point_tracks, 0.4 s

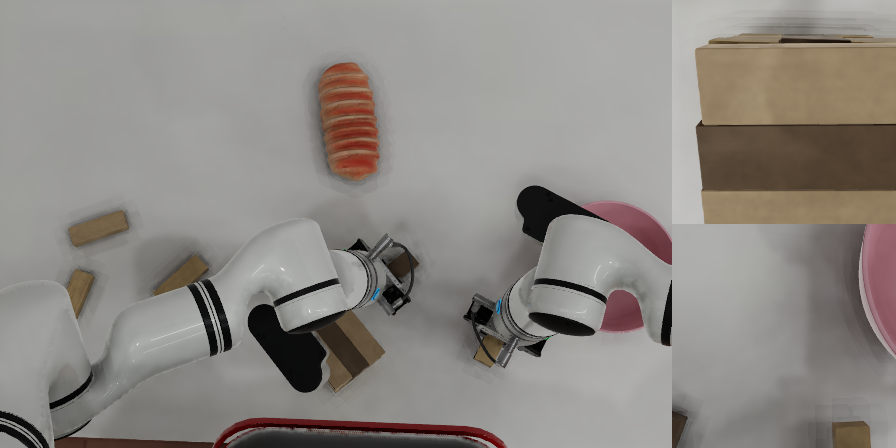R 180 122 1023, 0 25 97, 88 46 -12, 21. L 60 60 1057, 27 4 96, -62 -76 21, 21. Camera 1061, 0 -25 -97
0: (518.0, 318.1, 0.907)
1: (481.1, 325.2, 1.025)
2: (514.3, 342.5, 1.020)
10: (362.0, 277.9, 0.942)
11: (376.6, 262.2, 1.062)
12: (398.9, 289.6, 1.053)

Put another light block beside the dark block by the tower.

0: (518.0, 317.8, 0.906)
1: (489.6, 329.4, 1.024)
2: (505.8, 337.8, 1.022)
10: (360.1, 275.0, 0.943)
11: (370.4, 254.6, 1.064)
12: (400.5, 292.2, 1.053)
